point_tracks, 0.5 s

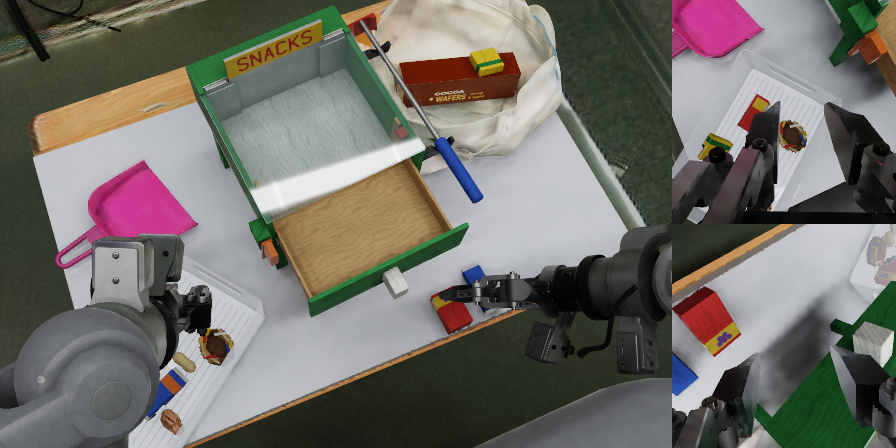R 156 91 894, -67 12 73, -74 -10 -67, 49. L -165 73 791, 3 -13 99, 100 4 -2, 30. Camera 979, 0 -39 -92
0: (544.2, 291.3, 0.806)
1: (476.2, 296.9, 0.917)
2: (442.1, 295.1, 0.871)
10: (158.6, 316.9, 0.672)
11: (210.5, 290.3, 0.791)
12: (166.0, 288.2, 0.792)

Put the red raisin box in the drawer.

0: (521.7, 280.0, 0.797)
1: (485.0, 288.9, 0.920)
2: (437.5, 298.4, 0.887)
10: (158.8, 316.8, 0.672)
11: (211.3, 290.2, 0.791)
12: (165.6, 288.1, 0.792)
